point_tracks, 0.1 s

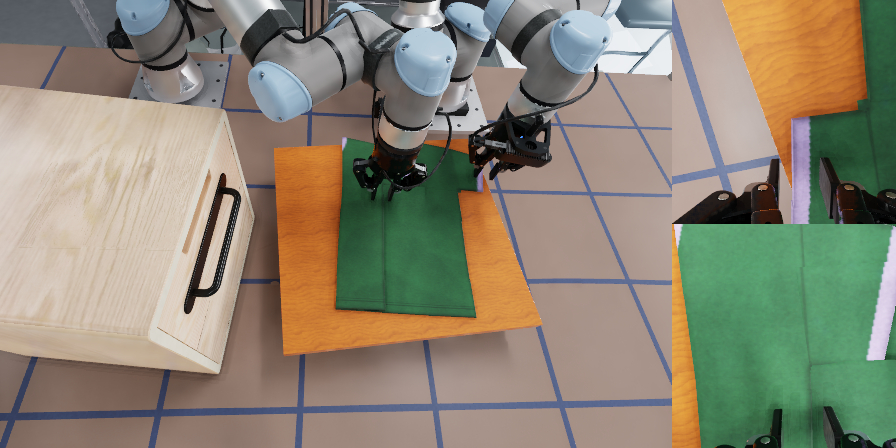R 92 -61 707, -7 49 87, 100 8 4, 31. L 320 -111 755, -6 48 87, -98 -21 5, 31. Camera 713, 6 -48 -87
0: (394.8, 154.3, 0.603)
1: (369.2, 192.6, 0.706)
2: (394.4, 194.8, 0.708)
10: (513.1, 132.8, 0.650)
11: (473.3, 170.1, 0.756)
12: (497.0, 174.8, 0.754)

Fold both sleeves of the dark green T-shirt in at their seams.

0: (394.4, 155.8, 0.606)
1: (369.1, 193.9, 0.709)
2: (394.0, 195.9, 0.711)
10: (512.4, 133.9, 0.653)
11: (472.8, 170.9, 0.759)
12: (496.4, 175.7, 0.756)
